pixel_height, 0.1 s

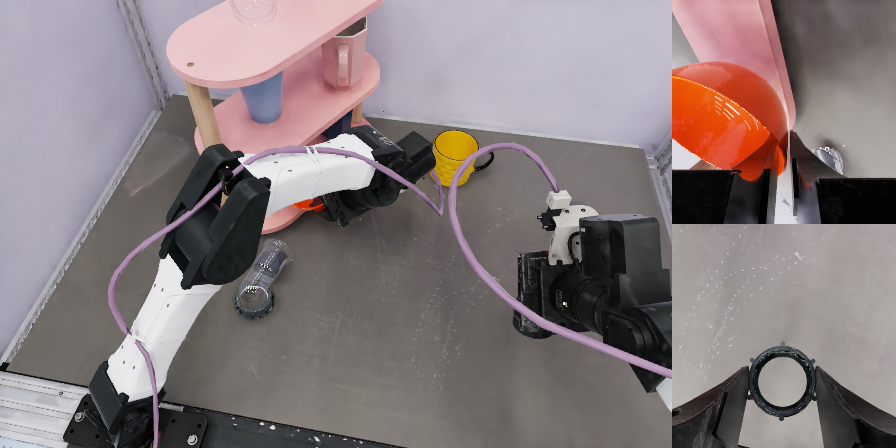R 277 596 304, -6 75 66, 100 -1 9, 50. L -33 669 543, -35 77 54, 42 64 -64, 6. Camera 749, -1 80 60, 100 1 0

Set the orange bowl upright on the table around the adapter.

R538304154500500500459 L333220084488498493494
